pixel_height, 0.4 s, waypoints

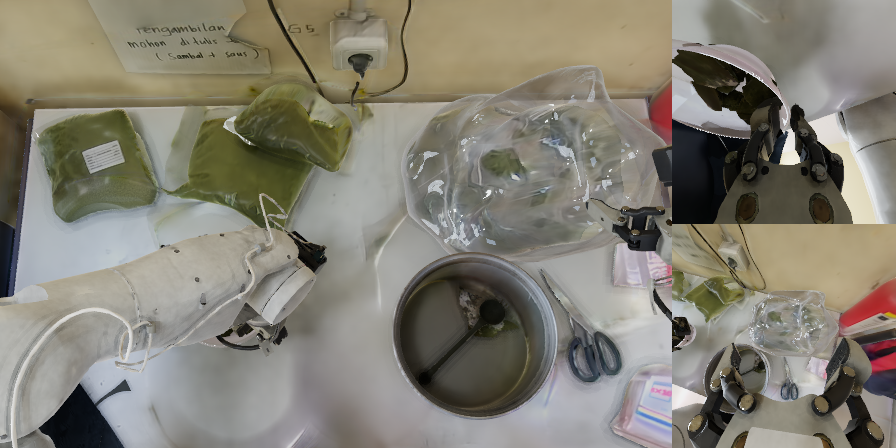R 346 725 241, -26 59 77, 95 1 31, 120. L -116 994 106, -13 98 -15, 76 0 -65, 10. Camera 1090, 0 97 26, 100 0 0

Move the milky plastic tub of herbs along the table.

L276335095500498501490
